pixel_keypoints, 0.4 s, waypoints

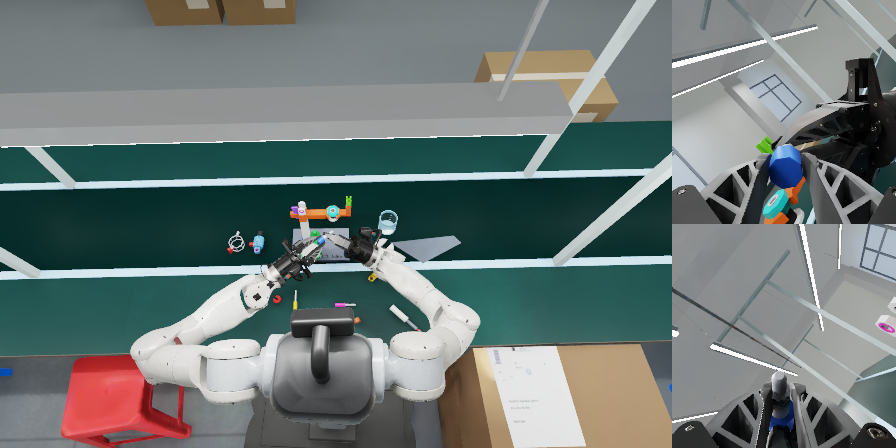R -30 40 1227, -84 -43 -32, -30 -13 95, 13. L -54 55 1222, 79 -59 16, 51 79 33, 22. Camera 1395, -1 -50 -86

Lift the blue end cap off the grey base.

R521541500493521493488518508 L453560499484529496482522502
